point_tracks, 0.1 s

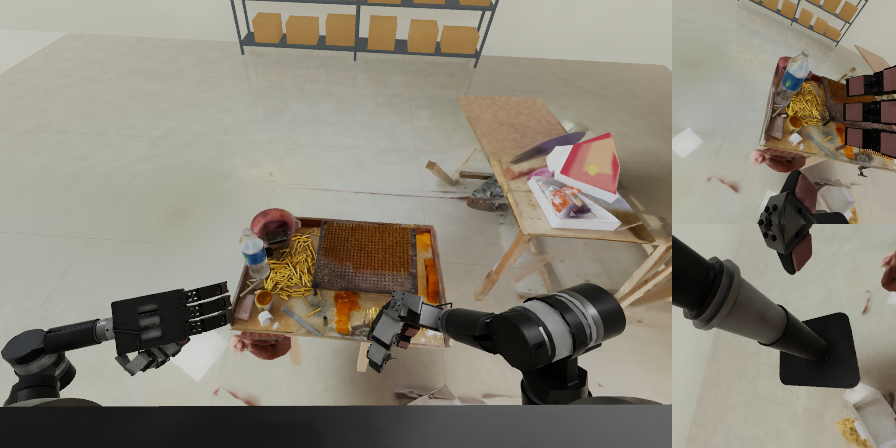R 95 273 623, -90 20 39, 43 61 66, 117, tips -38 84 168, 68 210 227, 66 238 202, 65 257 170. L -347 252 789, 55 73 40, -51 68 -53, 85, tips -27 -96 160, -3 -185 191, -9 -207 164, -8 -225 135. Base. Camera 1068, 1 -64 -77
0: (448.5, 362.0, 0.577)
1: (372.4, 351.9, 0.578)
2: (395.4, 374.8, 0.669)
3: (-0.038, 0.084, 0.168)
4: (0.068, 0.210, 0.227)
5: (0.066, 0.238, 0.202)
6: (0.065, 0.257, 0.170)
10: (157.5, 294.9, 0.741)
11: (178.9, 344.8, 0.761)
12: (210.6, 308.9, 0.816)
13: (-0.027, -0.096, 0.160)
14: (-0.003, -0.185, 0.191)
15: (-0.009, -0.207, 0.164)
16: (-0.008, -0.225, 0.135)
base: (0.000, 0.000, 0.000)

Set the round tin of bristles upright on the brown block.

3: (-0.037, 0.084, 0.167)
5: (0.066, 0.239, 0.202)
10: (157.5, 294.8, 0.741)
11: (179.0, 344.5, 0.761)
12: (210.5, 308.9, 0.816)
15: (-0.009, -0.207, 0.165)
base: (0.009, -0.004, 0.002)
